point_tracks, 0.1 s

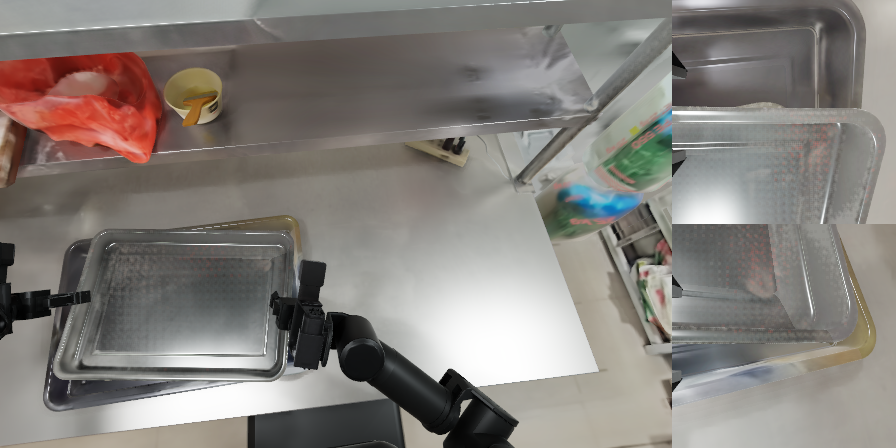R -110 173 821, -31 -14 94, 93 15 33, 47. L -594 168 809, 30 5 95, 95 -13 -29, 46. Camera 909, 2 -40 -92
0: (300.0, 318.4, 0.708)
1: (274.4, 297.3, 0.810)
2: (302.6, 299.5, 0.832)
10: (14.9, 306.9, 0.694)
11: (86.8, 296.7, 0.799)
12: (65.6, 298.6, 0.818)

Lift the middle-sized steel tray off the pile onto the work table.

0: (299.3, 318.8, 0.714)
1: (274.3, 297.8, 0.816)
2: (302.0, 299.9, 0.837)
10: (19.0, 307.9, 0.700)
11: (89.8, 297.6, 0.805)
12: (68.9, 299.5, 0.824)
